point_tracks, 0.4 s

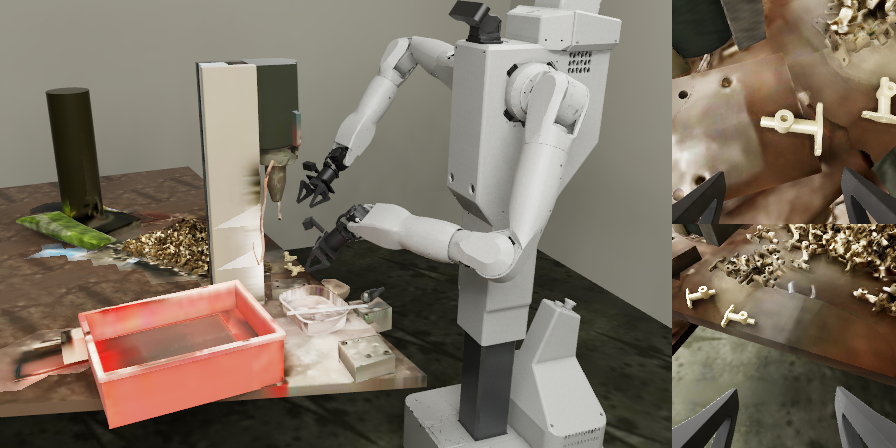R -104 -75 2391, -57 74 -36, -71 -23 66, 60. L -75 116 2057, -68 63 37, 19 -34 92, 70. Base. Head -6 56. Camera 888, 0 -94 -34
0: (325.9, 177.1, 2.435)
1: (313.8, 204.6, 2.365)
2: (297.8, 199.8, 2.418)
10: (338.3, 237.8, 2.012)
11: (313.9, 257.4, 2.098)
12: (307.1, 269.4, 2.015)
base: (0.000, 0.000, 0.000)
head: (-0.100, 0.979)

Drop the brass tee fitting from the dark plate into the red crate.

0: (326.1, 177.3, 2.434)
1: (314.3, 204.8, 2.364)
2: (297.9, 199.9, 2.418)
10: (335.4, 240.7, 2.015)
11: (312.5, 259.6, 2.105)
12: (304.0, 271.8, 2.023)
